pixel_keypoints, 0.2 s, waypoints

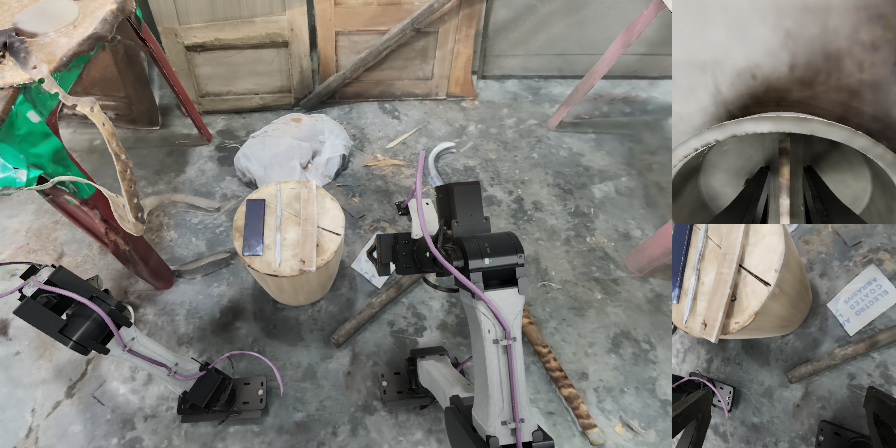R 105 52 680, -43 6 90, 90 -2 44, 89. L -593 249 975, 1 51 86, 87 -42 24, 18. Camera 968, -2 -52 -85

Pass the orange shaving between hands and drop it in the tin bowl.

R602543500532545500582540500 L244616490277636490265644492
